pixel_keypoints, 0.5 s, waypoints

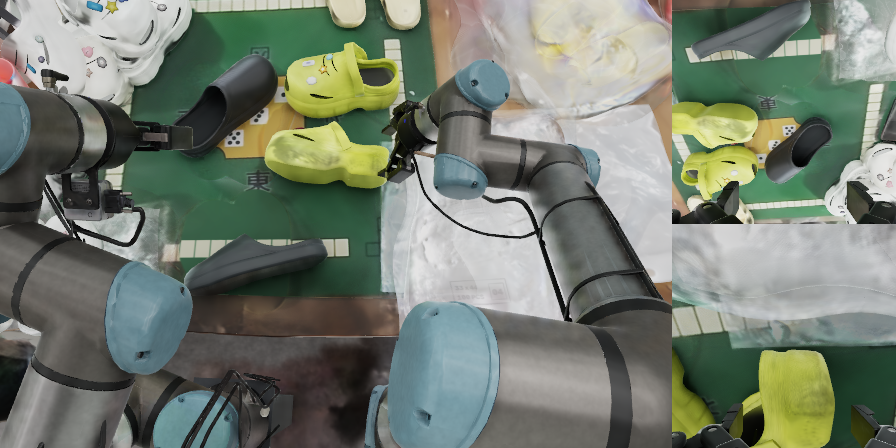R 97 -141 954, -38 19 90, -11 96 -25, 87. L -249 -118 633, 5 -17 98, -100 -5 5, 88. Camera 975, -2 -33 -94

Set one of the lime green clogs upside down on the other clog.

R565378551539374545534444545
